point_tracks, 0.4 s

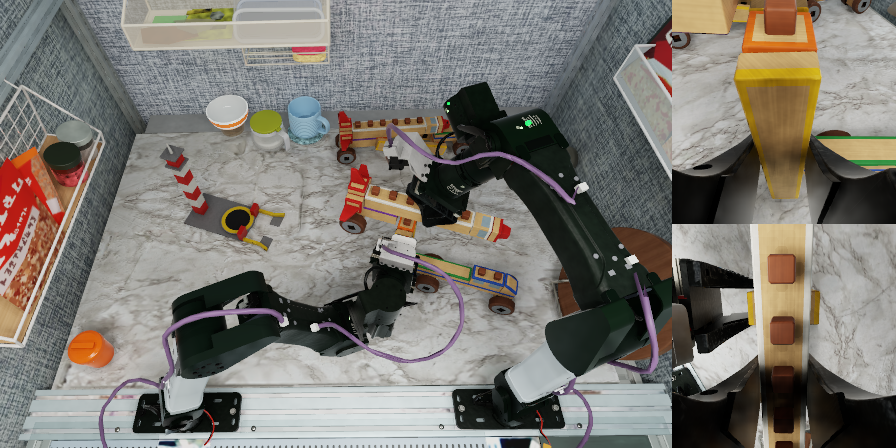R 165 -20 731, -47 32 82, 32 -81 50, 32. L 135 53 832, 34 -77 54, 94 24 -24, 32. Camera 859, -2 -54 -84
0: (479.1, 186.3, 0.632)
1: (425.0, 224.5, 0.718)
2: (431.1, 201.3, 0.744)
10: (386.2, 301.5, 0.767)
11: (414.7, 253.4, 0.826)
12: (389.9, 246.9, 0.838)

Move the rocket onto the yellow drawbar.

0: (477.5, 191.5, 0.646)
1: (426.9, 222.1, 0.739)
2: (429.2, 213.5, 0.749)
10: (386.2, 301.5, 0.767)
11: (407.0, 251.4, 0.830)
12: (397.4, 248.9, 0.834)
